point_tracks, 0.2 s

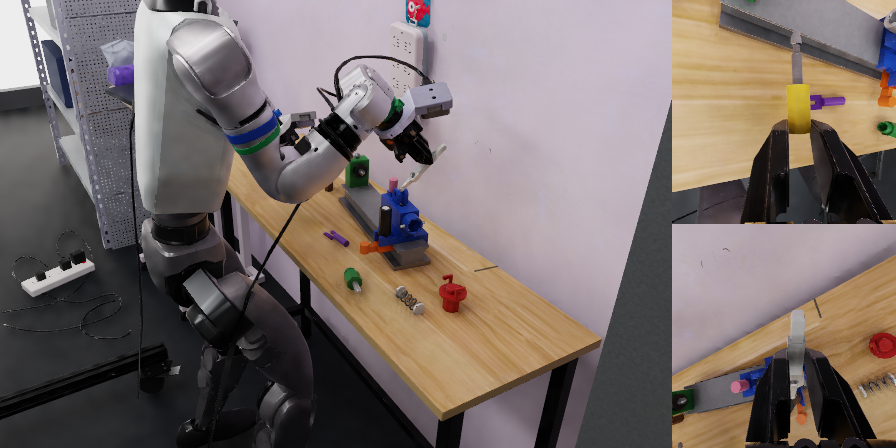R 144 -107 958, 63 49 60, 11 71 -70, 11. L -62 -97 1171, 56 76 33, 46 4 -89, 14. Camera 585, 0 -88 -48
0: (383.0, 110.7, 0.886)
1: (425.0, 150.5, 0.968)
2: (429.1, 163.0, 0.947)
10: (267.3, 123.5, 1.131)
11: (307.9, 173.8, 1.156)
12: (300.5, 174.3, 1.186)

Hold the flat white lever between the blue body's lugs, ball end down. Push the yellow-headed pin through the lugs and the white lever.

0: (353.3, 103.2, 0.923)
1: (409.0, 130.8, 0.992)
2: (412.8, 137.3, 0.978)
10: (283.5, 115.2, 1.125)
11: (328.6, 161.6, 1.128)
12: (325.2, 164.5, 1.146)
